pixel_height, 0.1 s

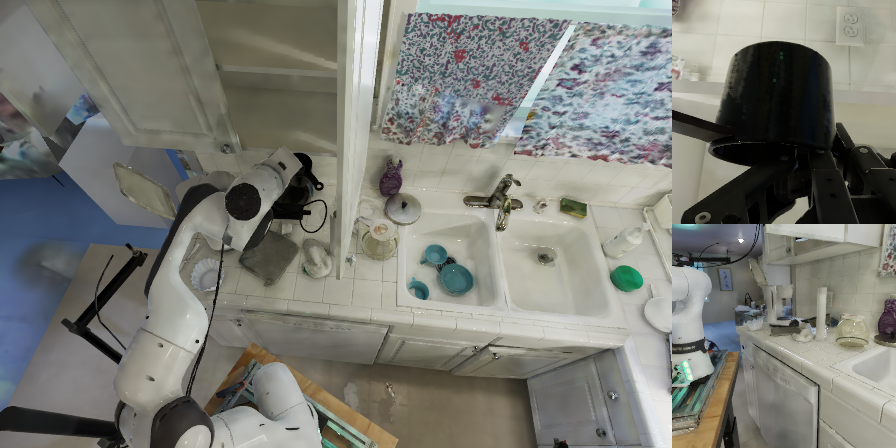R -136 764 660, 12 60 79, -99 7 9, 9. Camera 1517, 0 85 52, 100 0 0

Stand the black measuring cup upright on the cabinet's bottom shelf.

R283158778509501497491
